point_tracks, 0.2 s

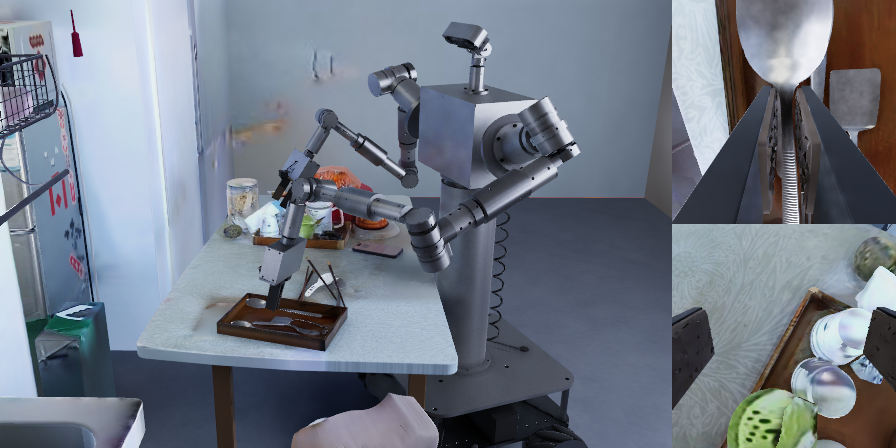R -175 -77 2232, -53 84 10, -35 -32 88, 78. L -154 194 1711, -24 93 28, 33 -19 92, 8. Camera 847, 0 -94 -34
0: (300.7, 167.8, 2.221)
1: (285.4, 204.5, 2.189)
2: (276.6, 195.5, 2.275)
10: (283.8, 258.5, 1.677)
11: (275.2, 301.8, 1.724)
12: (270.4, 305.3, 1.698)

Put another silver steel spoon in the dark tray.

10: (283.8, 259.9, 1.678)
11: (274.6, 303.6, 1.722)
12: (270.9, 306.2, 1.702)
